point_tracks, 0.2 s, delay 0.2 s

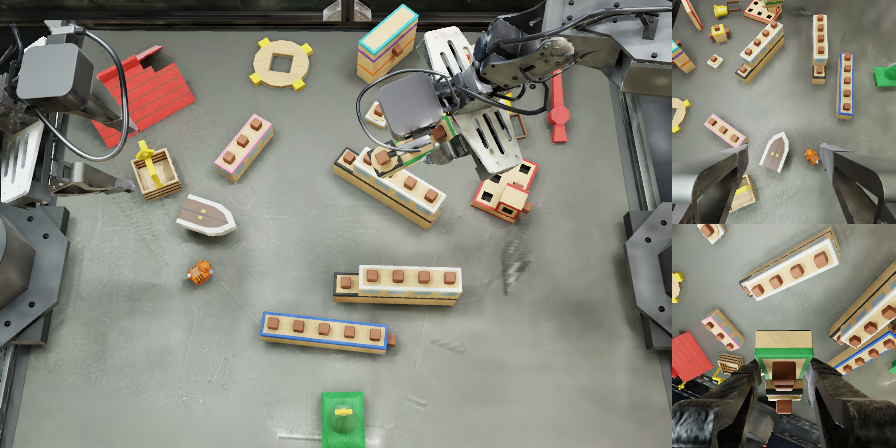R 95 -90 715, -41 30 86, 40 91 -13, 31. L -212 -69 656, 66 23 72, 2 94 -33, 54. Camera 839, 0 -38 -92
0: (489.7, 89.5, 0.611)
1: (413.2, 120.9, 0.718)
2: (432.5, 162.6, 0.712)
10: (2.4, 112.7, 0.570)
11: (121.6, 189.3, 0.644)
12: (127.7, 121.9, 0.668)

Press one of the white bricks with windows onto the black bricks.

0: (497.9, 84.3, 0.606)
1: (424.4, 134.4, 0.709)
2: (433.3, 150.3, 0.706)
10: (36.9, 96.4, 0.579)
11: (146.1, 173.7, 0.659)
12: (151.9, 106.6, 0.680)
